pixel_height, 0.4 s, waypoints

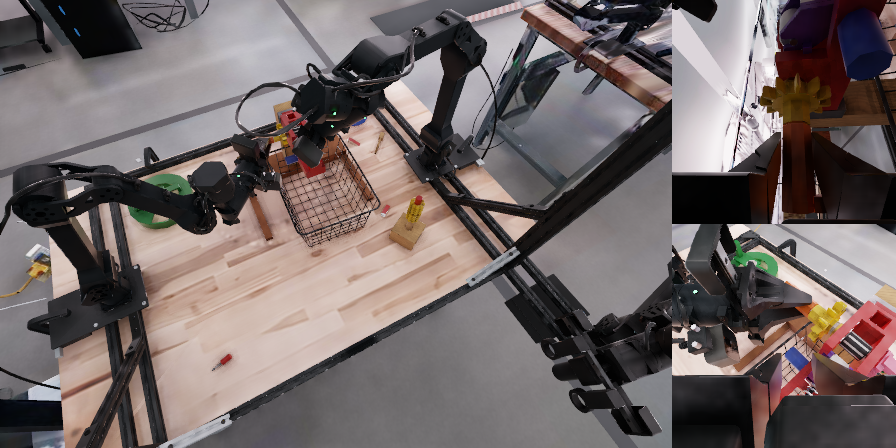R -75 502 499, -66 71 23, 31 -2 95, 20. L -160 551 539, 37 -8 93, -5 99 11, 20. Camera 774, 1 87 50, 100 -1 0

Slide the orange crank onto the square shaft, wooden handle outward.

R300139271500501500499 L267141223500500500513
